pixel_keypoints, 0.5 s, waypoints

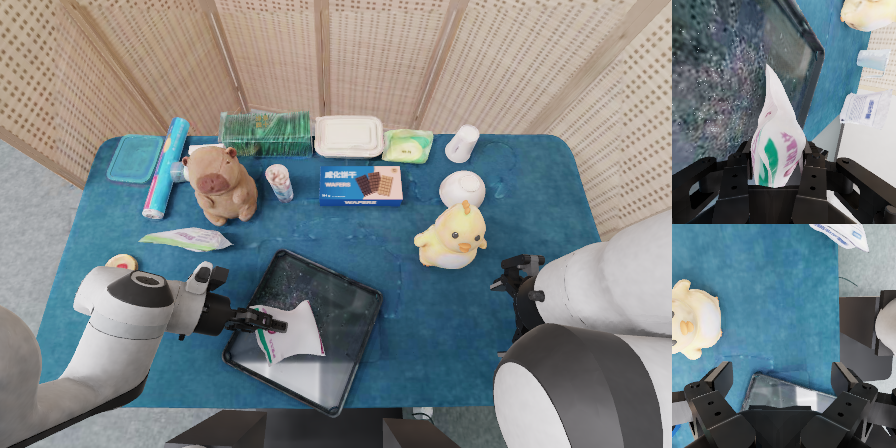R 238 137 446, 1 39 92, -8 92 -39, 85. L -128 215 649, 82 35 46, 57 -35 -75, 35. Camera 765, 0 -36 -93

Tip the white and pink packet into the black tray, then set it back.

L381635518439651539435652499
